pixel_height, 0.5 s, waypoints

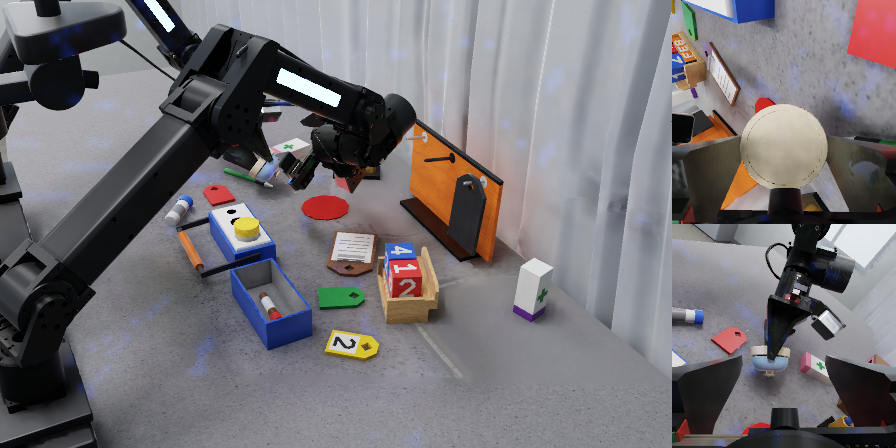R -69 461 1007, -64 28 72, 54 -51 67, 74. L -131 547 1089, 62 63 -47, -31 75 59, 61. Camera 611, 0 53 85, 100 0 0

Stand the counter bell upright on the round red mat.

R293136155504499501501 L265148108491521469489
